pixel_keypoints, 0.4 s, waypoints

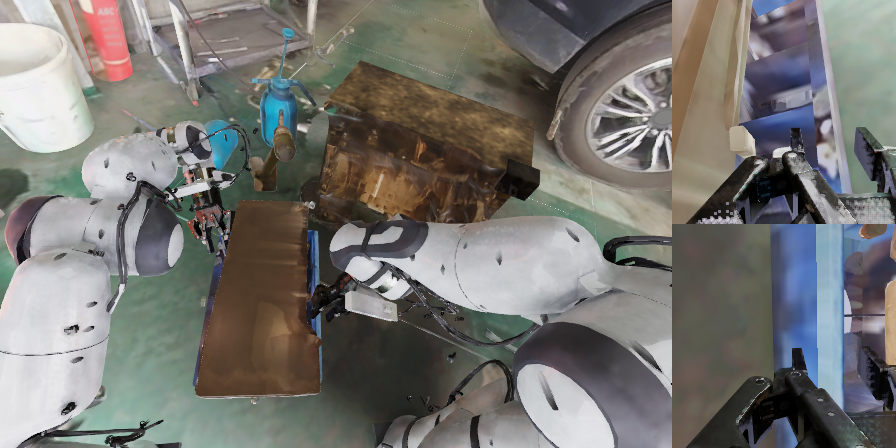R -37 232 834, -57 68 45, -79 -32 -52, 44. L -328 65 910, 22 98 2, -96 21 19, 44. Camera 920, 14 -58 -80

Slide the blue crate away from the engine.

R509598510491642507473636512 L377478511375543513397536511
